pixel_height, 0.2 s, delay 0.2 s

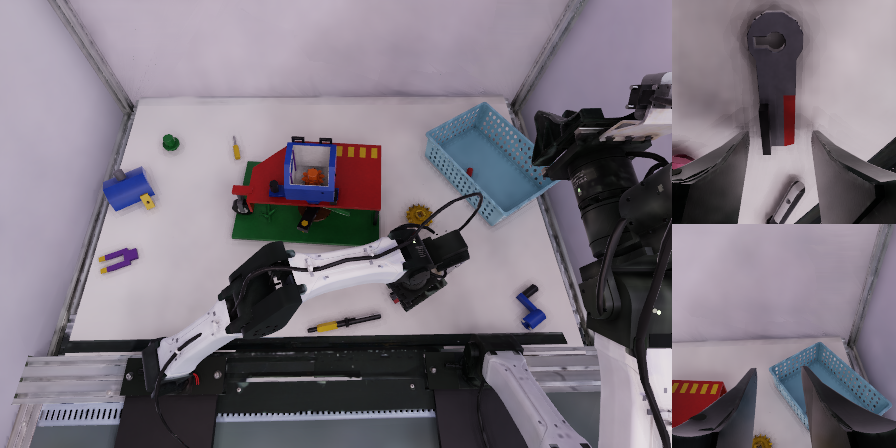R 292 364 349, -2 -9 100, 100 0 2, 33. L 152 814 256, 22 97 14, 52 0 -85, 44. Camera 837, 1 88 47, 100 -1 0

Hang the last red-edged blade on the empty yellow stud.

R559117473500500500499 L399294015501500500501
